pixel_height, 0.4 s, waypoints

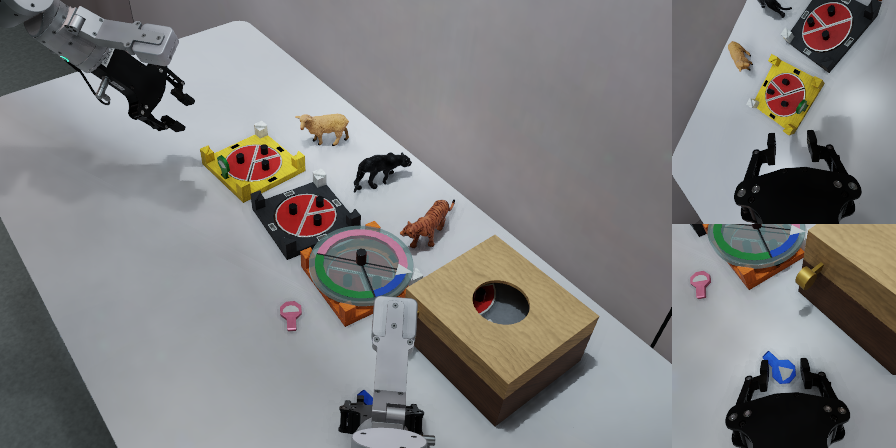R 49 701 412, 4 71 71, 100 1 -6, 38. L -228 578 819, 61 77 18, -24 40 -88, 37. Camera 717, 0 70 71, 100 0 0

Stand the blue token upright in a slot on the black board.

R380407018500500500462 L178111138500500500501
